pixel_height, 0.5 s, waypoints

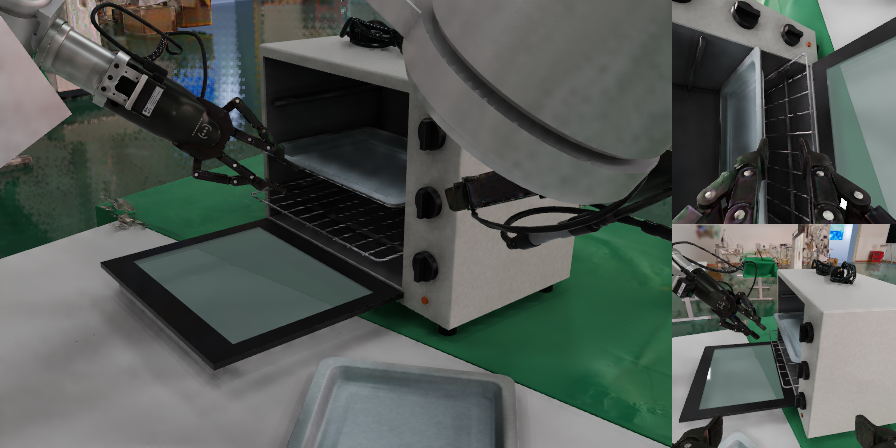R 149 239 656, -41 47 78, 89 0 46, 119. L -71 310 927, 84 54 8, -49 81 -31, 28. Camera 485, 0 38 93, 100 0 0

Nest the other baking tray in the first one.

R495194247 L285153191501490499501
